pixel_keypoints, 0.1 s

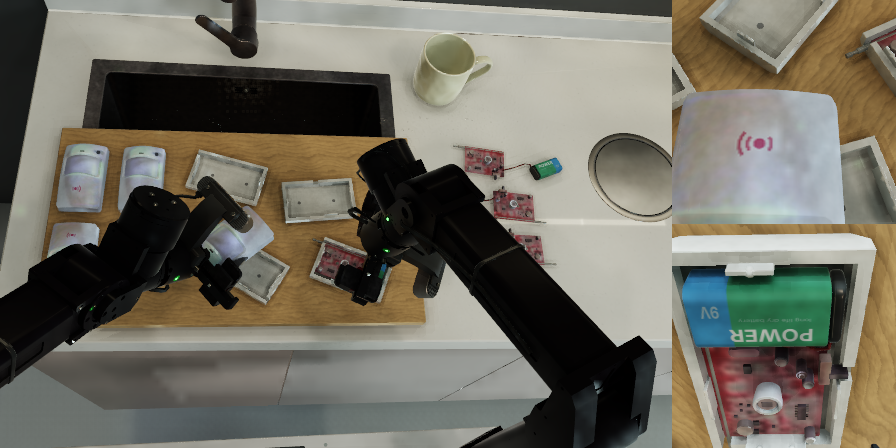R 24 43 853, -36 30 88, -33 84 -42, 73. L -148 29 813, 43 -11 90, 68 70 -24, 60. Camera 862, 12 -40 -91

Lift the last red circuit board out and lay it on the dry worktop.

R551506498525501498502588498 L325561502399553508364507500
